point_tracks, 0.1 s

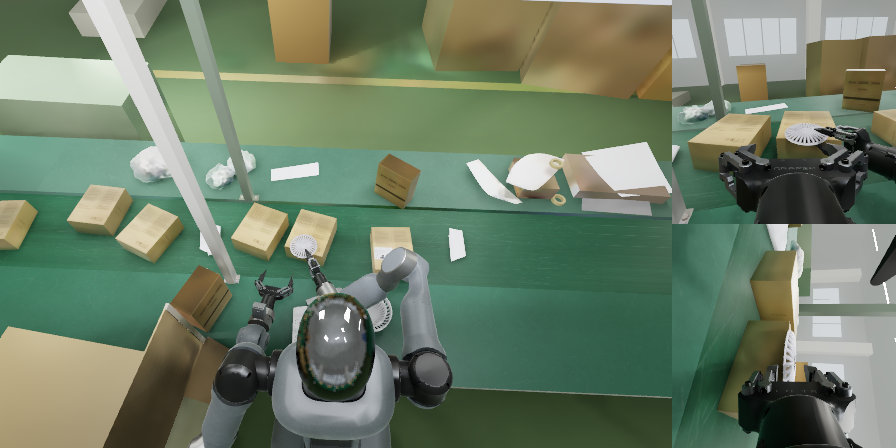R -124 130 1485, -43 -66 62, -5 -67 -74, 39. L -218 186 1358, 17 -64 75, 98 18 -7, 102. Camera 1410, 1 -55 -83
0: (317.9, 276.3, 1.411)
1: (307.4, 259.0, 1.507)
2: (305.9, 250.6, 1.463)
10: (269.9, 297.3, 1.268)
11: (294.9, 275.4, 1.354)
12: (264.2, 269.5, 1.362)

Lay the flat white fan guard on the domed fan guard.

0: (317.7, 276.3, 1.411)
1: (307.2, 258.8, 1.505)
2: (305.8, 250.9, 1.465)
